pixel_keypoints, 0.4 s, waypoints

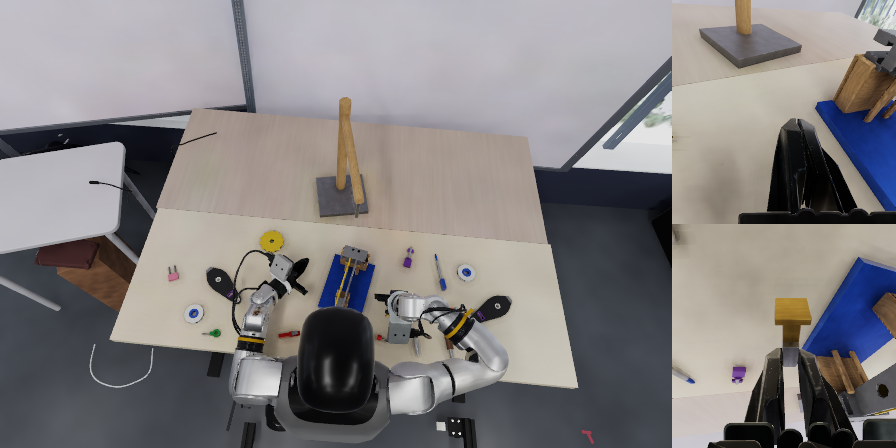R 138 196 997, -13 10 99, -99 -9 -12, 10. L -84 103 1073, 60 -55 59, 80 45 -40, 0. Camera 1041, 2 -49 -87

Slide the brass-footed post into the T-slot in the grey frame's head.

R551535555547542548541536552 L457576509500551467496543473
